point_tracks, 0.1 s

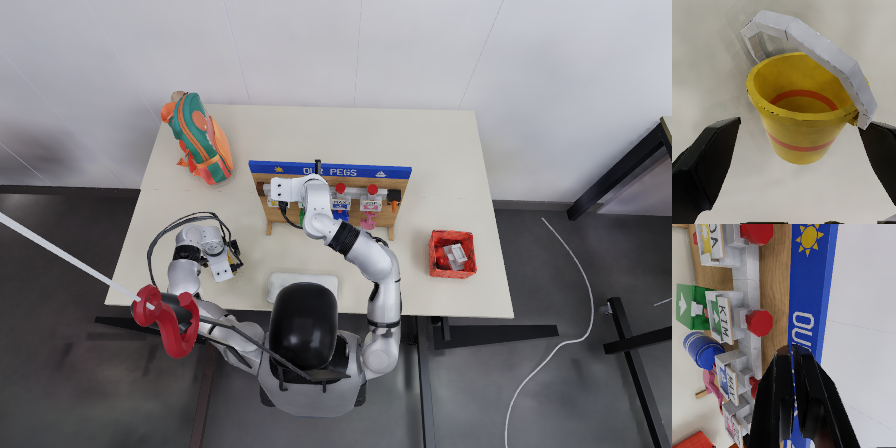R -65 -104 885, -16 -29 94, 1 -96 -30, 0. L -338 107 1089, -11 40 91, -93 28 -24, 80. Camera 1069, 1 -46 -89
0: (314.3, 191.4, 0.772)
1: (309.2, 185.0, 0.888)
2: (309.1, 176.7, 0.882)
10: (214.0, 246.3, 0.980)
11: (204.5, 265.4, 1.077)
12: (238.6, 255.1, 1.101)

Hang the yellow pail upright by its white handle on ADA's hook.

0: (314.2, 191.5, 0.772)
1: (309.1, 185.1, 0.888)
2: (309.1, 176.8, 0.882)
10: (214.2, 247.8, 0.989)
11: (204.7, 266.6, 1.086)
12: (238.4, 256.2, 1.110)
